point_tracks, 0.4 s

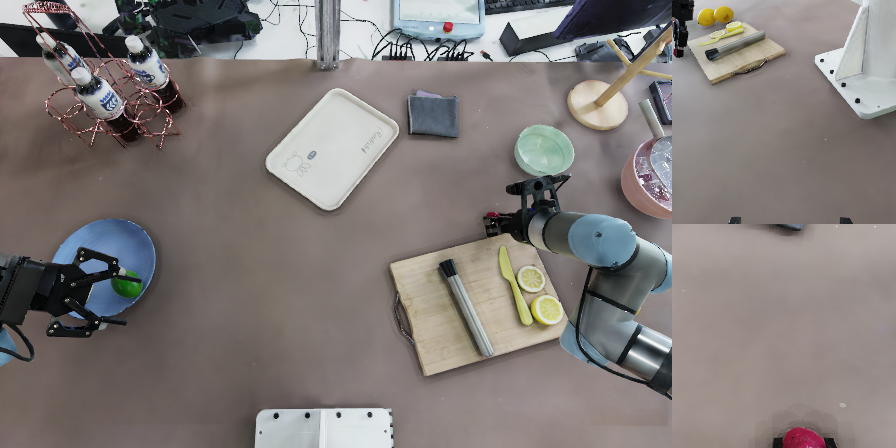R 368 -10 860, -13 -12 98, 97 -24 10, 31. L -358 133 641, 74 31 60, -26 95 -17, 69. Camera 816, 1 -35 -94
0: (527.4, 225.8, 0.741)
1: (484.4, 222.1, 0.857)
2: (504.5, 216.9, 0.862)
10: (45.9, 286.6, 0.569)
11: (120.5, 326.4, 0.634)
12: (138.5, 275.8, 0.649)

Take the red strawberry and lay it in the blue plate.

0: (532.2, 222.7, 0.725)
1: (493.9, 217.8, 0.842)
2: (502.0, 215.7, 0.844)
10: (45.9, 286.5, 0.569)
11: (120.5, 326.3, 0.633)
12: (138.5, 275.9, 0.649)
